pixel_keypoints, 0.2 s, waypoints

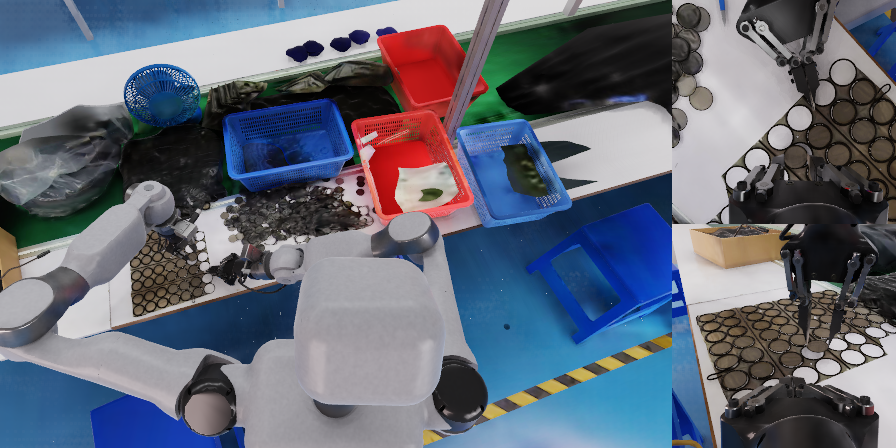R -386 142 1204, -88 13 46, 13 -86 49, 0. L -431 95 1210, 0 49 87, -46 77 -44, 26. Camera 1131, 1 -49 -87

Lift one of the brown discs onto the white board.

R402566500370576500372567500 L350500502360536503367522500
